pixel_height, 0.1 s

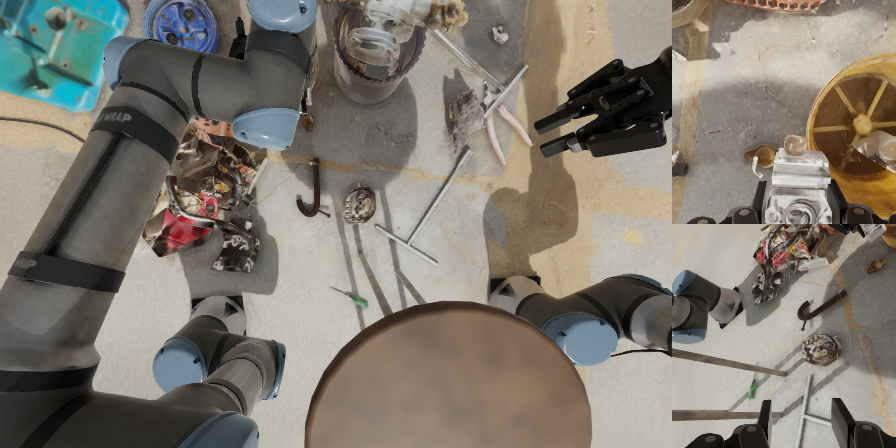R 301 387 75, -63 68 -37, 22 61 76, 44. L -62 636 210, -4 100 0, -8 0 100, 43. Camera 761, 3 99 -12, 100 -3 0

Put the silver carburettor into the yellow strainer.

R548137374500500500499 L277058123501455502460
